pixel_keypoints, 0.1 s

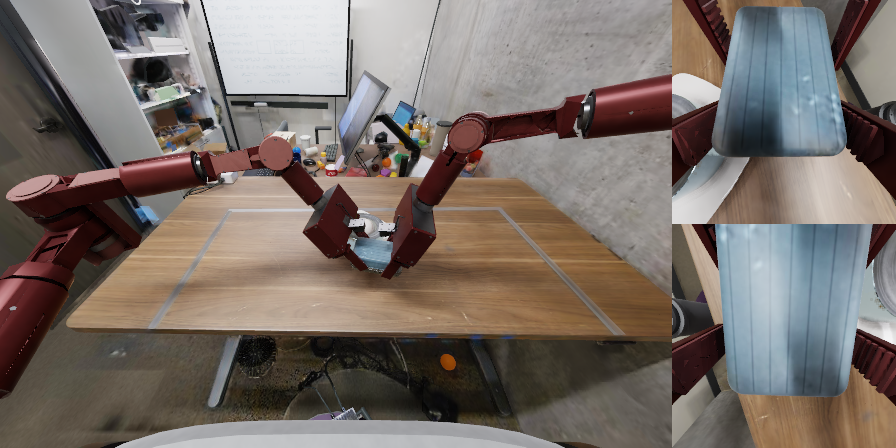R 126 79 541, -25 72 65, 23 -61 76, 91. L 68 69 556, 62 70 36, -25 61 -75, 77. Base. Camera 513, -1 -77 -63

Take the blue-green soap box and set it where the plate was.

R584487473558574469560520483 L488488508515559519522523500 B500500500
